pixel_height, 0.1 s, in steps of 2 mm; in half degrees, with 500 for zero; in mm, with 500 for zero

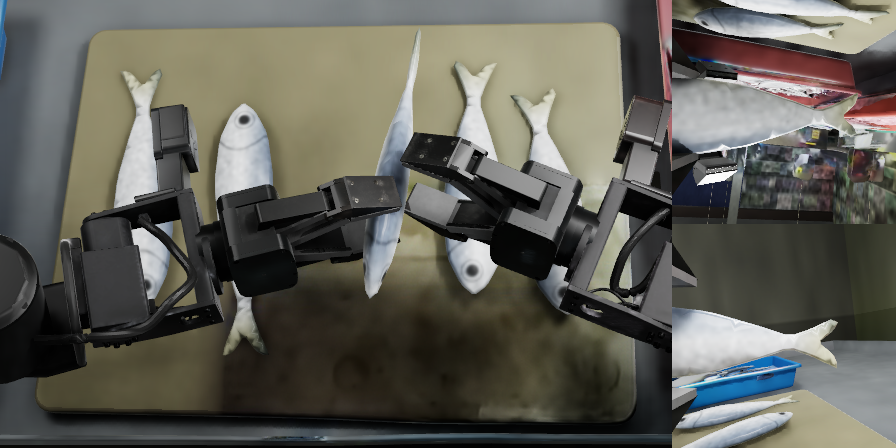R -6 644 241, -90 4 43, -2 99 -13, 73. L -30 644 212, 97 9 24, 6 -99 12, 54. Camera 1624, -10 95 30, 99 10 0

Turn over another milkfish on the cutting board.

R408174490500500500499 L384213492500500498494
